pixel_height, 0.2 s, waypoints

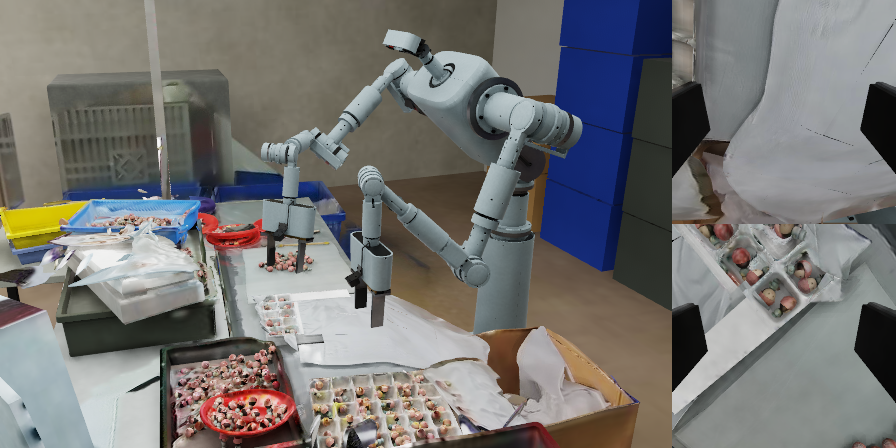R -142 736 1688, -9 98 -16, -87 0 49, 87. L 76 723 1381, -1 100 1, -35 -1 94, 88. Camera 857, 0 34 94, 100 0 0

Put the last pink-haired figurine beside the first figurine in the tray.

R283262133500500500501 L369312134500500500499
